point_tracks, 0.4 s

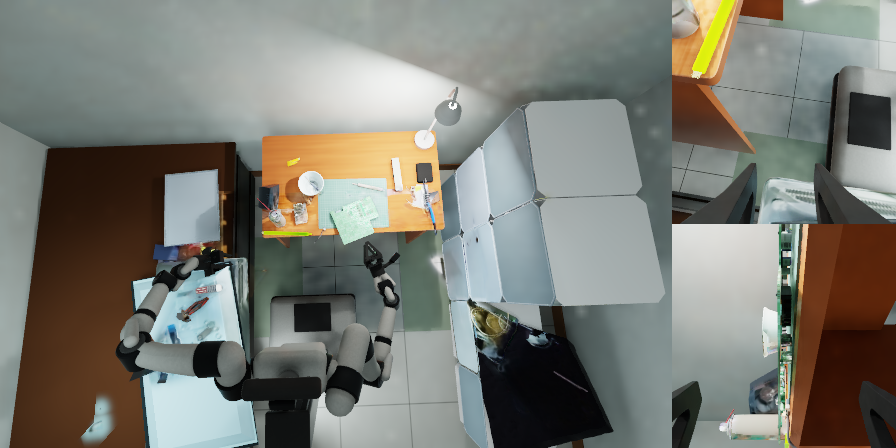R 130 91 1462, -37 -91 18, 1 19 98, 89. L -414 141 1355, 72 -1 70, 19 96 -19, 31. Camera 1465, 0 -19 -98
0: (378.2, 272.4, 1.441)
1: (368.0, 243.9, 1.409)
2: (365.9, 247.3, 1.516)
10: (198.8, 262.8, 1.272)
11: (230.3, 266.7, 1.351)
12: (228.5, 253.7, 1.360)

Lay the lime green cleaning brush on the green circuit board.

0: (378.2, 272.4, 1.441)
1: (368.0, 243.9, 1.408)
2: (365.9, 247.3, 1.516)
10: (211.8, 247.2, 1.284)
11: (241.8, 254.4, 1.361)
12: (241.4, 241.5, 1.370)
